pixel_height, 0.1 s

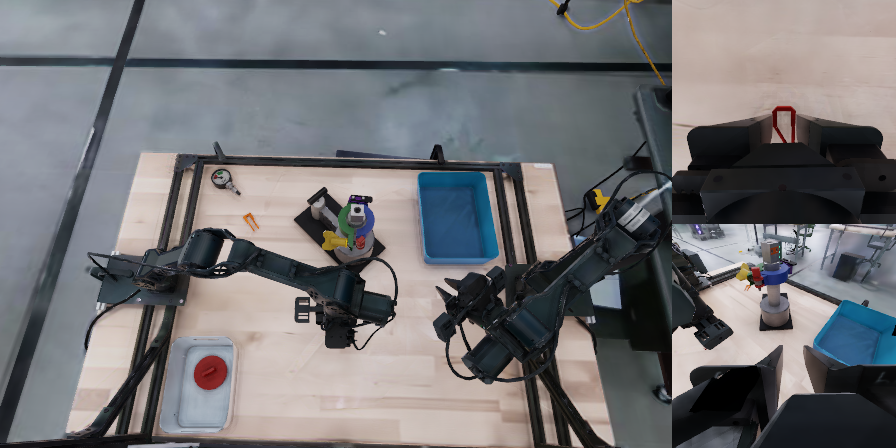R 234 845 246, -51 57 64, 77 -2 63, 22. L 5 976 212, -2 100 2, 100 2 -1, 19. Camera 1031, 1 91 42, 100 -1 0

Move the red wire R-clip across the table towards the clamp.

R444287186500500500499 L339318046500501499481
